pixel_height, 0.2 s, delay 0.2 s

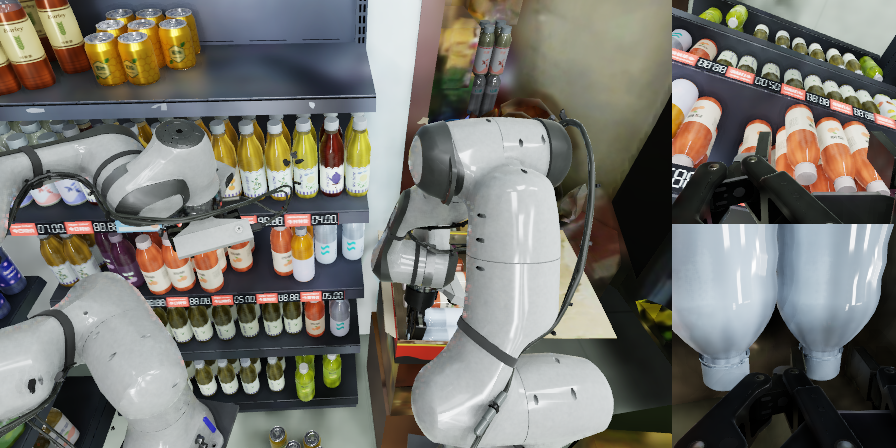R 198 1009 659, -8 95 -31, -2 -32 -95, 41. L -267 682 666, -10 97 24, -92 0 -38, 74. Camera 1022, 0 68 74, 100 0 0

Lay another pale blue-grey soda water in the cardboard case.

R414330041501500499499 L211248341500500500501
